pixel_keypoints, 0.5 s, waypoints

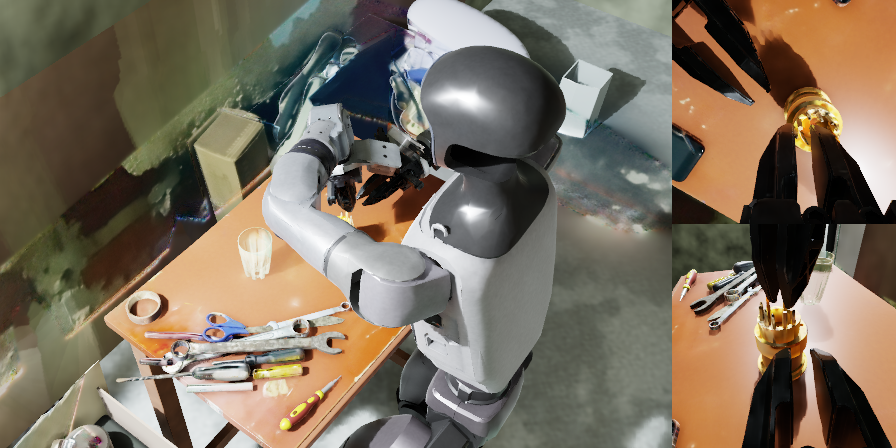R 47 -42 1334, -77 59 -23, -61 -58 54, 12. L 20 -32 1292, 18 64 74, -1 76 -65, 10. Camera 1049, -1 -66 -75

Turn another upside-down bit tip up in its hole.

R584398500534469501524454499 L495387503509480503510462500
